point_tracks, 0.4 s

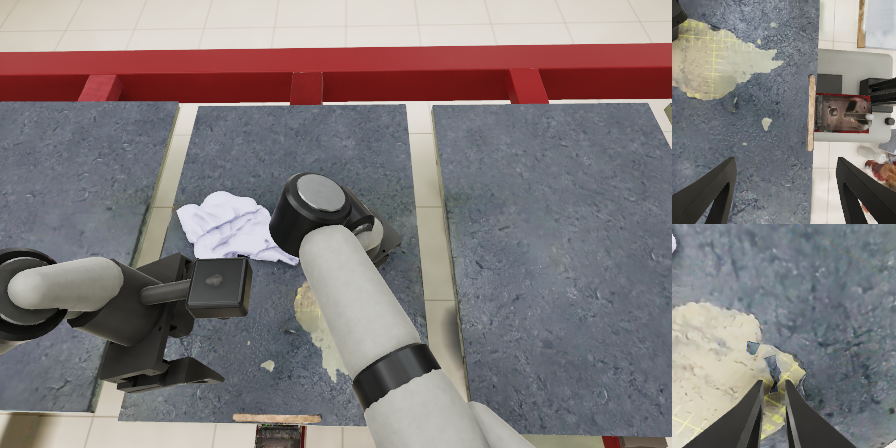R 28 67 607, 0 46 89, 80 -53 28, 13. L -119 120 408, 49 51 71, 2 81 -59, 63. Camera 570, -3 -50 -87
0: (358.9, 233.0, 0.501)
1: (345.9, 275.1, 0.603)
2: (363.7, 262.5, 0.612)
10: (110.5, 299.1, 0.323)
11: (209.6, 387.6, 0.383)
12: (222.5, 306.2, 0.432)

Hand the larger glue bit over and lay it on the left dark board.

0: (357.2, 233.3, 0.501)
1: (347.8, 273.0, 0.604)
2: (358.4, 265.4, 0.610)
10: (110.6, 298.9, 0.322)
11: (209.8, 387.6, 0.383)
12: (222.6, 305.9, 0.432)
